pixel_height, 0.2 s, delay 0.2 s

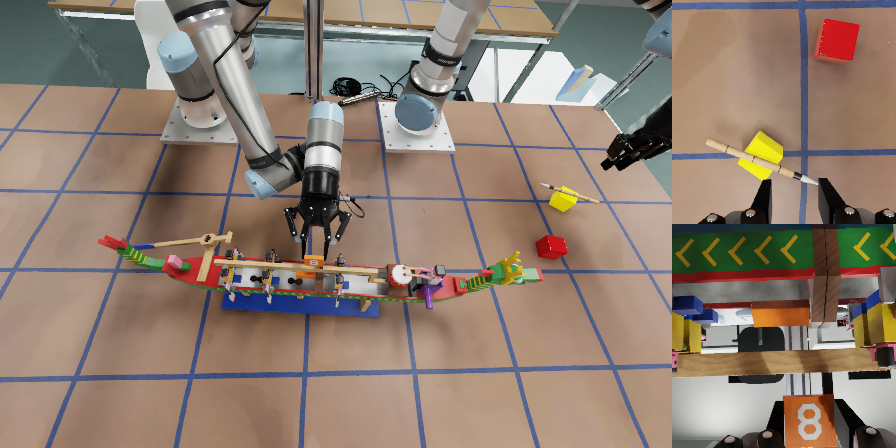R -9 502 217, -4 26 -96, 100 0 -5, 35. L 721 486 474, 0 100 0, -100 0 -3, 33. Camera 706, 6 86 50, 100 -6 0

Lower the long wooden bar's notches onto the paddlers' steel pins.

R317256203500500500465 L613165219500500500501
